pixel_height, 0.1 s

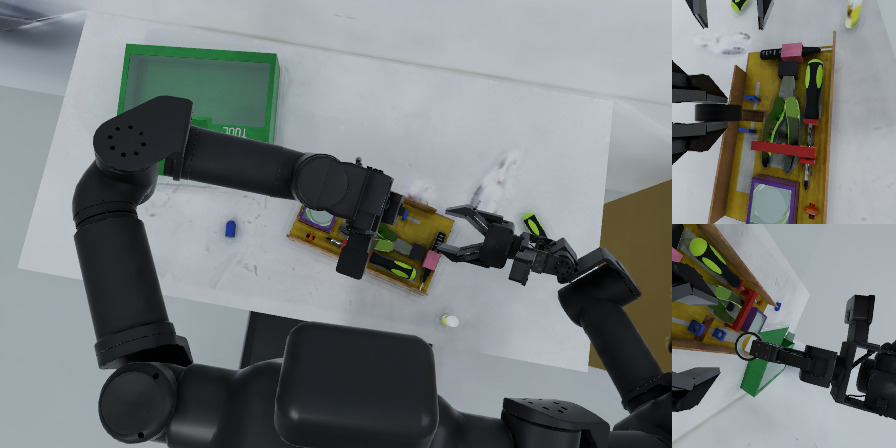R 204 1049 133, -93 24 29, 17 -43 89, 64. L 91 1038 177, 23 96 13, -92 18 34, 20. Camera 1191, 0 99 14, 100 0 0

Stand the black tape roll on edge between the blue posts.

R462231137522494477502 L394206129518504512480
